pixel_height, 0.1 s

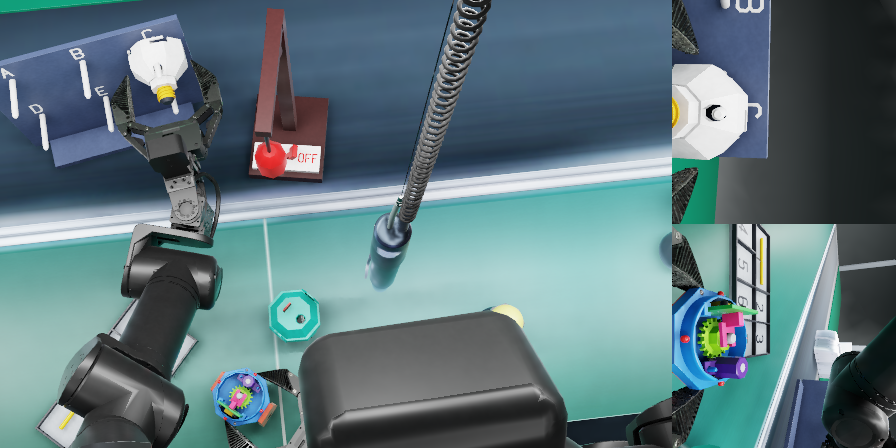R -146 1170 82, -80 26 54, 56 0 83, 79. L -266 1017 562, -25 -7 97, 97 -2 25, 95. Camera 1217, 0 96 29, 100 0 0

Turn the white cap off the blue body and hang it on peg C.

R239395047500500500487 L159059199500500500500
